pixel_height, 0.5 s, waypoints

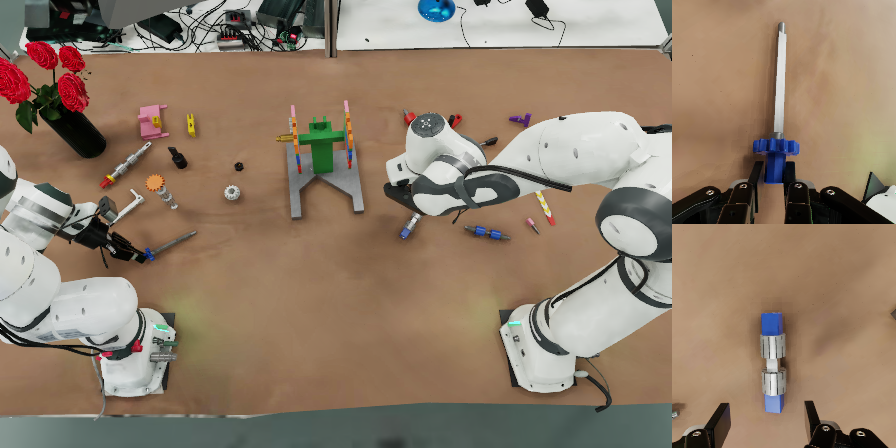R 231 1078 522, 11 99 -5, -81 12 57, 64. L -557 1145 387, 64 74 -21, 49 -61 -62, 17. Camera 1172, 0 92 39, 100 0 0

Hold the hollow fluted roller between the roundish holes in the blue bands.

R418205088499501502499 L140257027500501500483
